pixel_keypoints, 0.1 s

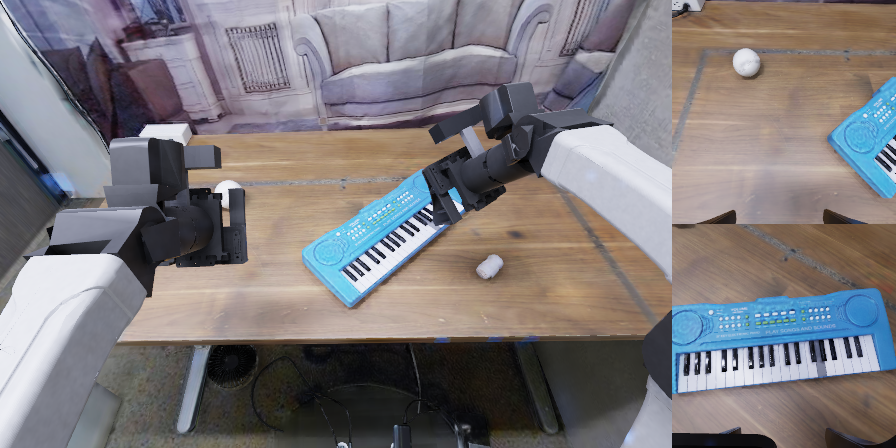R 214 -21 633, -32 18 93, 82 -44 37, 74. L -182 44 528, 0 -6 100, 100 -4 0, 74. Camera 634, -3 -69 -73

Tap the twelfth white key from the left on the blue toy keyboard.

R669463495601505496634474495 L348565500
